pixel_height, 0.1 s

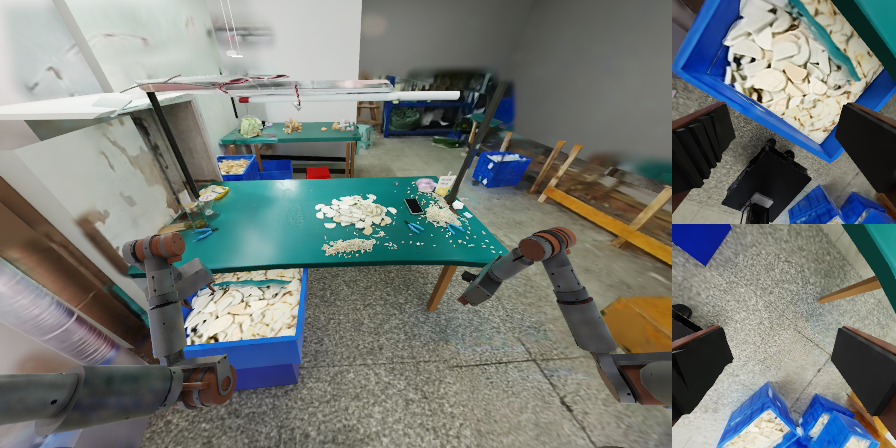R 437 616 425, -3 96 26, 76 -15 64, 72. L -451 618 418, 0 97 25, 75 -17 64, 72. Base. Camera 781, 0 61 79, 100 1 0

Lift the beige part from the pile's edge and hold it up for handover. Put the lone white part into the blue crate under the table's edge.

R469293165500500500500 L200296163500500500500 B508494500
